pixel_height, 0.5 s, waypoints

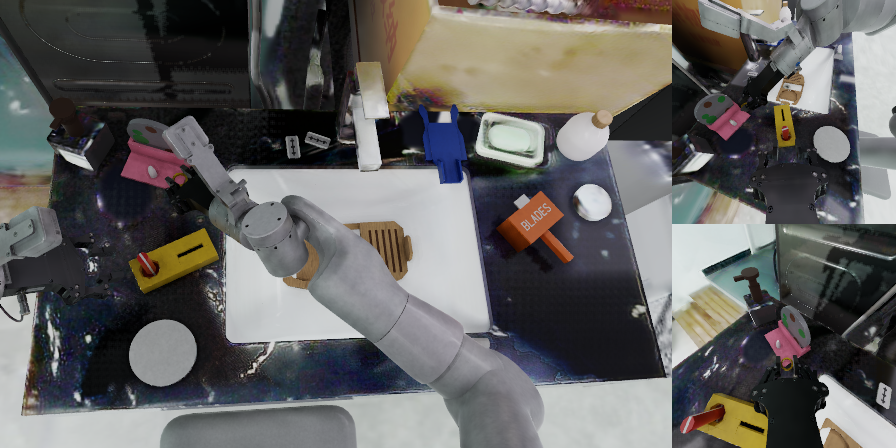R -141 795 361, -59 57 57, 69 0 72, 22. L -219 751 207, 72 62 32, 40 1 -92, 31. Camera 1012, 12 93 35, 99 -13 0

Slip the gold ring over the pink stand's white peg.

R167176220500499500478 L107265261500500500501
